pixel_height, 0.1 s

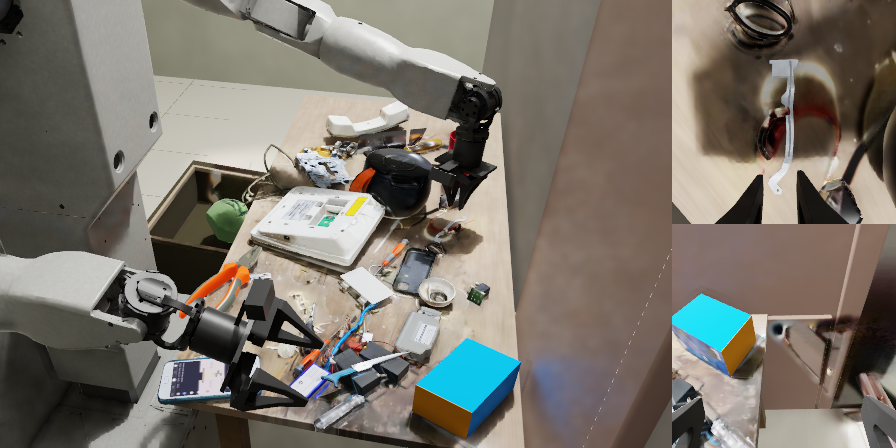R -26 612 504, 93 34 -16, -18 2 -98, 89. L 255 716 1015, -8 99 -11, -78 1 63, 19. Camera 777, 1 61 80, 100 -2 0

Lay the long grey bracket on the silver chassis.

R307368166 L455209050500501500501
